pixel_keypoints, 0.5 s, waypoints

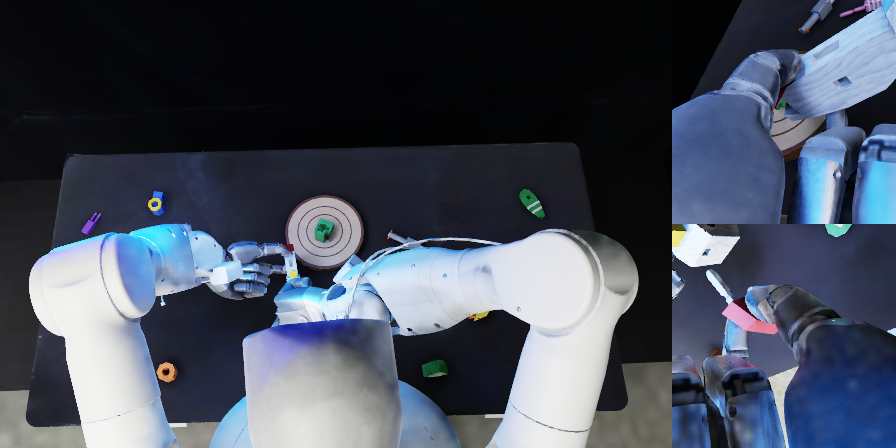R -72 159 1078, -19 -5 98, 98 -8 18, 8, tips -41 -86 196, -41 -102 197, -26 -75 100, -5 -78 94, 13 -85 83. L -93 72 1172, 98 -10 14, -3 68 73, 33, tips -44 76 196, -46 121 198, -25 77 99, -4 79 94, 15 84 84. Camera 1231, -1 -36 -93

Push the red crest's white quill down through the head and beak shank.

R470650503455628503465627502t500500500 L391565500453559490452550510t500499500i500500500
